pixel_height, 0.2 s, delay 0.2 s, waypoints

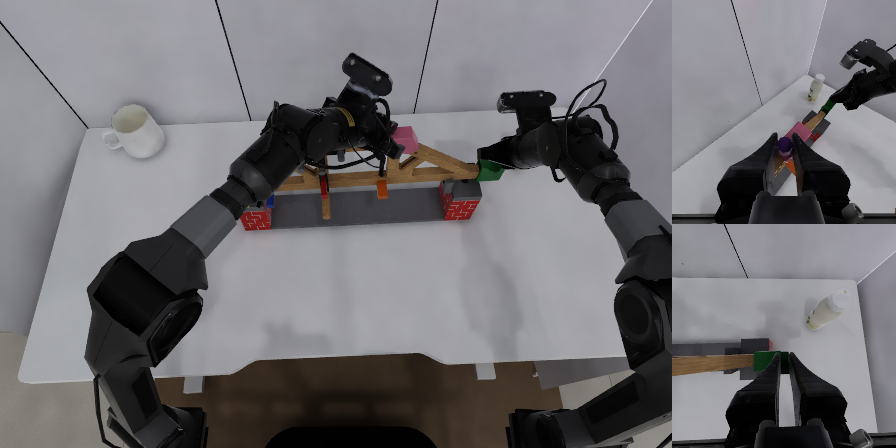R 300 650 459, 0 87 50, 100 -3 4, 10. L 70 551 452, 56 62 55, 72 -3 -70, 18. Camera 834, -2 90 44, 100 2 0

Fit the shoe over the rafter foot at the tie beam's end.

R502155184500500500490 L385125281500500500482
